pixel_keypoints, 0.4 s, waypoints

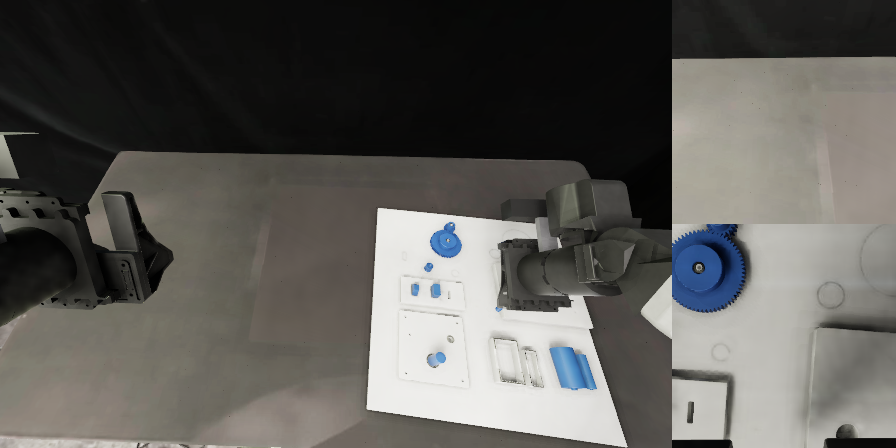R 280 133 467, 3 23 97, 100 3 -4, 10. L -233 40 324, 3 -34 94, 100 3 -3, 74. Camera 533, 0 -52 -85

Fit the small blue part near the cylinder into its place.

R690657435633648447645646452 L185660500339553501259549500
